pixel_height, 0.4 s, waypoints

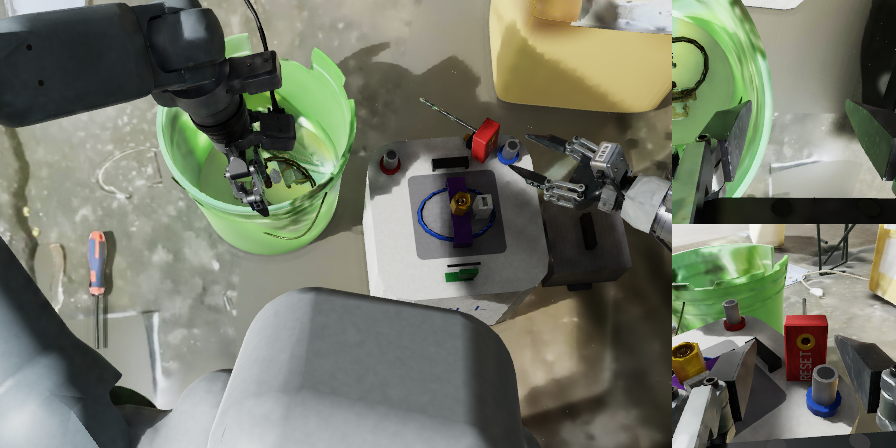R 272 1118 489, -82 25 51, 52 -1 85, 54. L -100 1082 412, 23 94 -24, 11 -27 -96, 61. Camera 1450, 0 95 32, 100 0 0

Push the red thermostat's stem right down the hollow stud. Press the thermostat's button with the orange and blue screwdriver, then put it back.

R520151321506511510501 L165211332490449517501
